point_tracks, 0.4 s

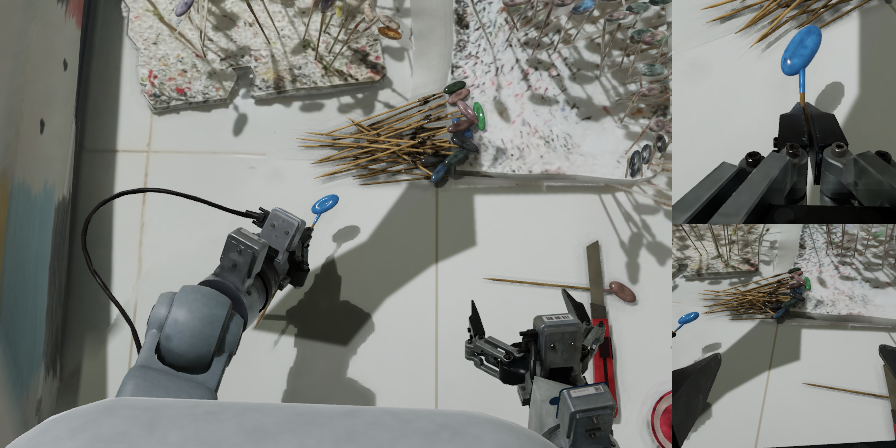R 202 80 973, -10 -62 78, 99 -12 3, 101. L -37 11 1183, 39 -35 85, 87 45 -21, 3. Camera 1205, 0 -28 -96
0: (548.1, 376.8, 0.879)
1: (463.5, 302.3, 0.971)
2: (570.7, 289.1, 0.975)
10: (268.9, 266.6, 1.081)
11: (316.2, 235.6, 1.180)
12: (301.6, 227.9, 1.185)

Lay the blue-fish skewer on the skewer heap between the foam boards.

10: (340.2, 196.5, 1.119)
11: (377.7, 175.0, 1.222)
12: (365.4, 168.4, 1.226)
